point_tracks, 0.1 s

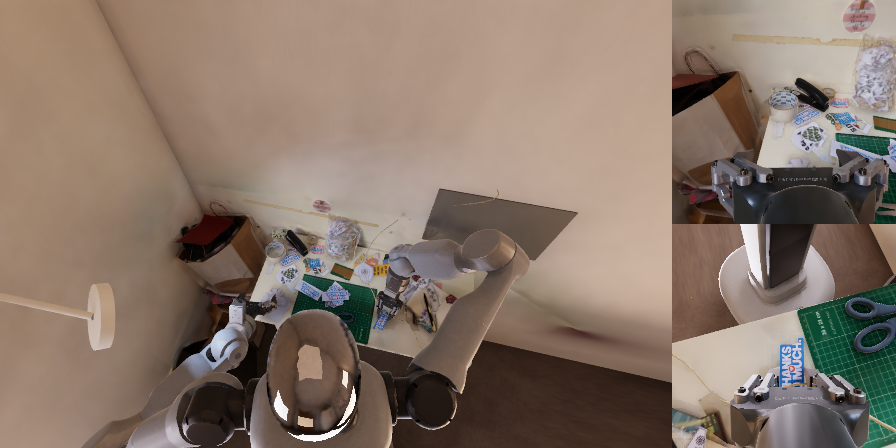R 171 346 1329, -17 78 60, -87 -40 29, 31. L -261 239 1273, 10 -33 94, 99 8 -8, 102. Camera 1333, 0 -57 -82
0: (391.3, 297.1, 1.256)
1: (389.2, 322.2, 1.321)
2: (376.6, 315.5, 1.336)
10: (250.0, 311.6, 1.160)
11: (278.3, 294.3, 1.268)
12: (244.3, 290.8, 1.278)

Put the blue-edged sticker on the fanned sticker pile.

0: (391.3, 297.2, 1.256)
1: (387.0, 321.2, 1.323)
2: (378.5, 316.7, 1.333)
